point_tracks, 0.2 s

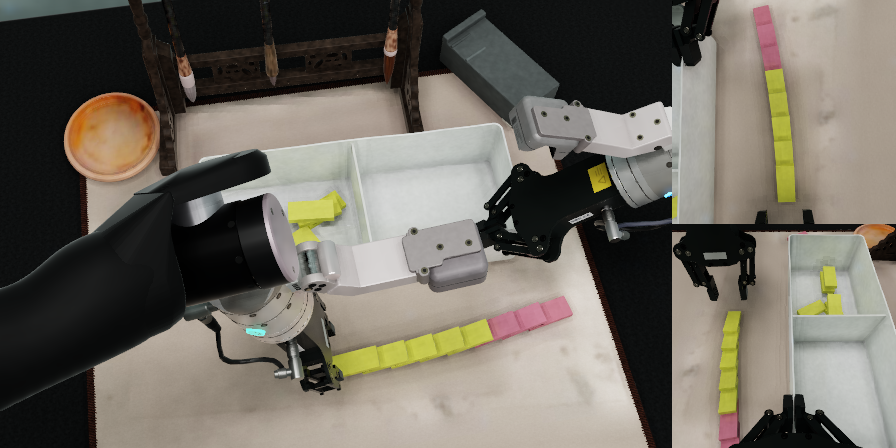R 132 11 814, -76 37 53, -13 -89 44, 2. L -7 114 782, 25 38 89, 18 89 -43, 35. Camera 804, 0 -44 -90
0: (599.3, 184.3, 0.750)
1: (482.0, 247.0, 0.809)
2: (477.2, 225.4, 0.819)
10: (286.7, 313.3, 0.675)
11: (333.0, 382.6, 0.770)
12: (322.3, 323.6, 0.793)

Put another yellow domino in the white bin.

0: (599.4, 183.9, 0.750)
1: (482.0, 245.8, 0.810)
2: (477.6, 226.3, 0.818)
10: (296.5, 318.3, 0.688)
11: (341.1, 387.5, 0.782)
12: (330.2, 328.2, 0.806)
